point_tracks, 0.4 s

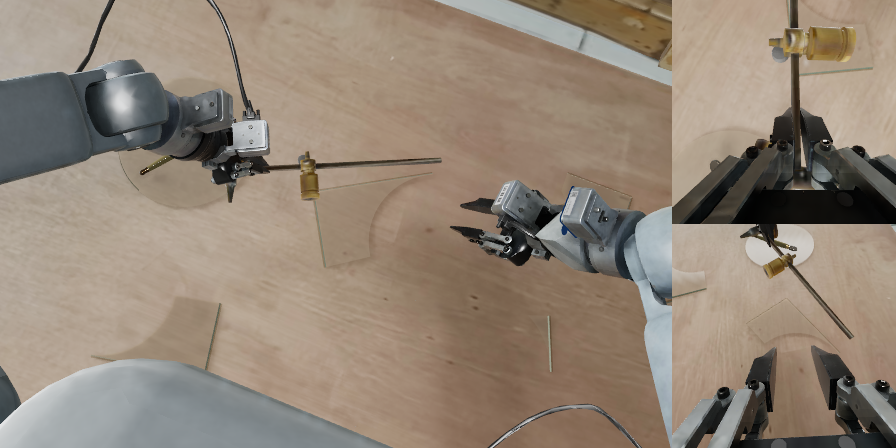R 166 -8 1023, -63 -13 77, 44 -87 21, 32. L -104 -81 1135, 46 18 87, 8 97 -24, 7. Camera 1199, 0 -25 -97
0: (537.9, 230.1, 0.931)
1: (454.5, 235.3, 1.018)
2: (470.4, 200.7, 1.029)
10: (216.2, 147.1, 1.031)
11: (265.3, 177.5, 1.132)
12: (264.3, 159.9, 1.139)

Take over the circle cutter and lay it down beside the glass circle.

0: (538.7, 232.0, 0.933)
1: (455.6, 237.1, 1.020)
2: (471.7, 202.7, 1.031)
10: (146.4, 146.6, 1.037)
11: (200.4, 161.2, 1.145)
12: (194.8, 149.8, 1.149)
